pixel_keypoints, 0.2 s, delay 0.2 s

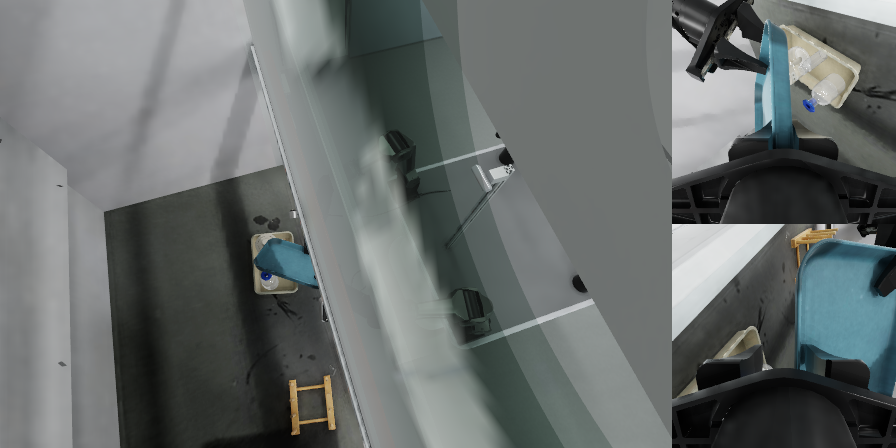R -88 85 1238, -27 96 6, -10 3 -99, 42. L -50 168 1127, -72 -30 63, 0 90 43, 14. Camera 1325, 0 -39 -92

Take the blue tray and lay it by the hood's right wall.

R483485494473537476472538510 L513608500484587498483579503
